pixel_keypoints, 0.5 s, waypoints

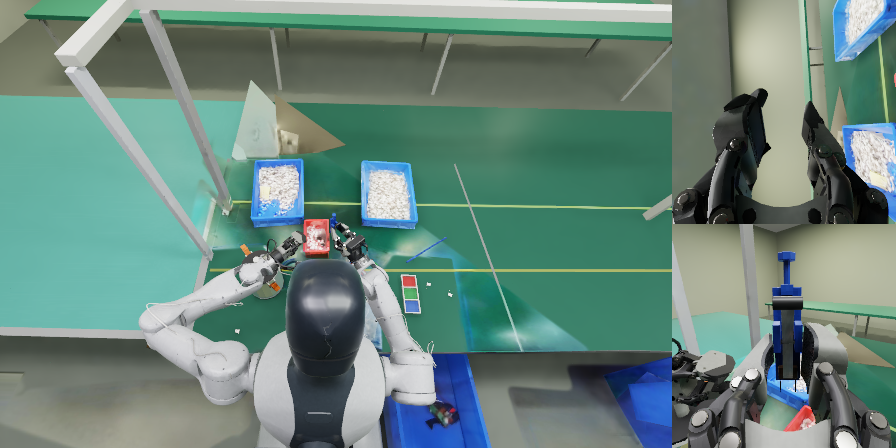R -2 12 1141, -57 -82 5, 77 -52 36, 24. L -135 57 1223, 72 -56 40, -7 51 86, 28. Camera 1408, 2 -55 -84

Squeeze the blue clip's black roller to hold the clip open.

R520548500500512505504507497 L443548502467524498466518506
